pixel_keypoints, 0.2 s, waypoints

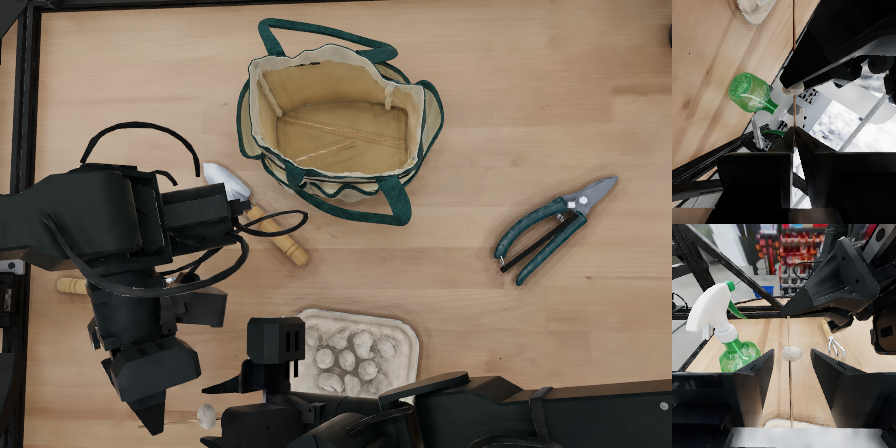R -116 182 575, -87 6 48, 0 -99 13, 41. L -166 179 548, 16 97 17, 48 7 -87, 1. Camera 706, -8 -12 -99

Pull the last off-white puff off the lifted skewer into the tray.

R483803500375838500376733501 L290606500321798504316789497
